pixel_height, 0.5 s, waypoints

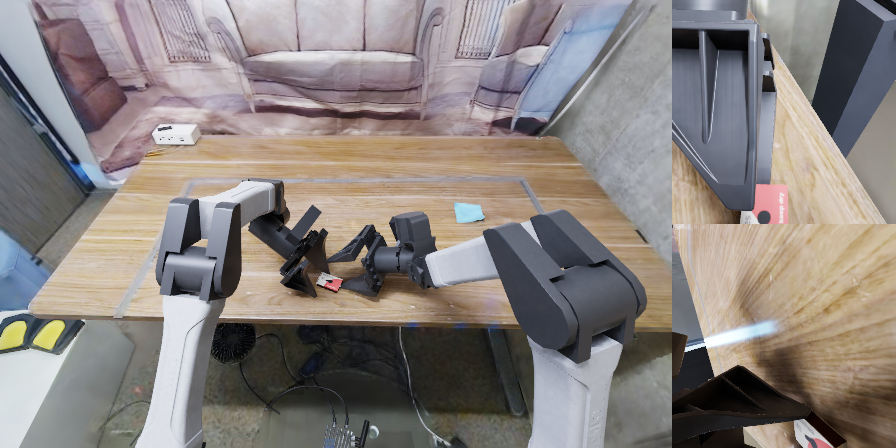R -2 582 400, -80 48 37, 40 87 -29, 74. L -47 611 396, 77 50 -39, -41 -8 -91, 64. Camera 626, -1 73 69, 100 1 0

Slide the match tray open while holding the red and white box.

R339273045500500500501 L321280019504494501501
